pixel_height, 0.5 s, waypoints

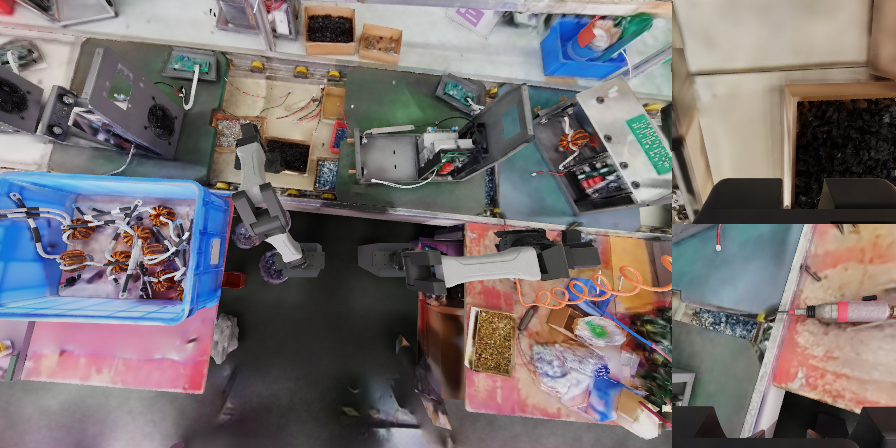R 533 659 34, 47 82 31, 19 25 -95, 36. L -186 850 330, 3 99 13, 13 -13 98, 3. Camera 898, 4 99 12, 100 -4 0

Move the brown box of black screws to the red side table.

R469199246506464502499 L283192036482503499497
